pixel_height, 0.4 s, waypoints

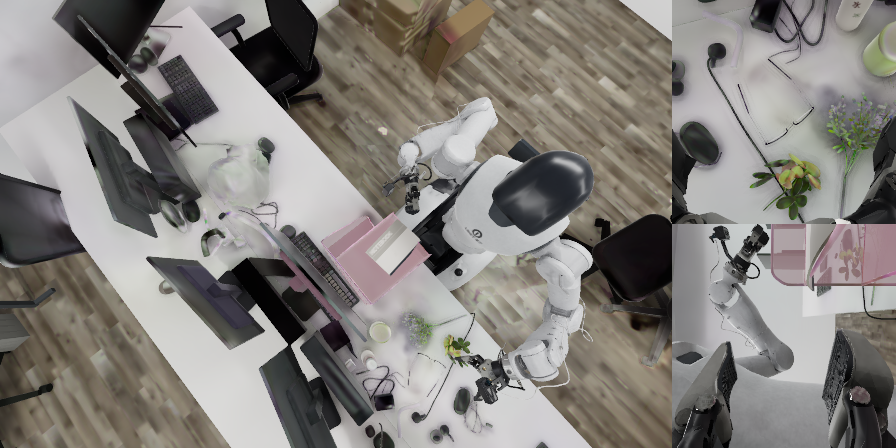R 318 1268 350, 5 0 -100, 0 100 0, 59. L 438 1199 -266, -73 60 -34, -41 1 91, 120. Camera 1532, 0 97 23, 100 0 0

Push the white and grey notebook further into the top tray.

R414208264500501500501
